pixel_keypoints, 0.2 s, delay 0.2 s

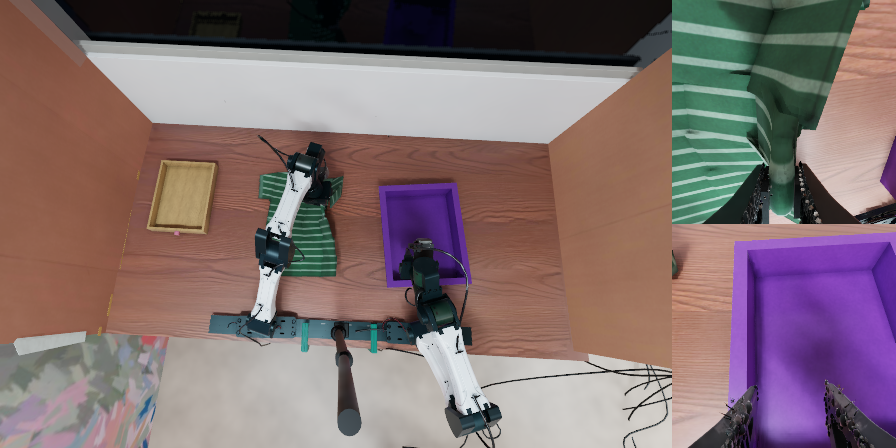R 240 86 976, 2 -56 83, 100 2 -1, 37. L -48 -74 1095, 25 39 89, 96 0 -27, 11. Camera 1164, 0 -26 -97

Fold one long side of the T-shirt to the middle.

R585582500567541500588542500 L452445520479466501474466504
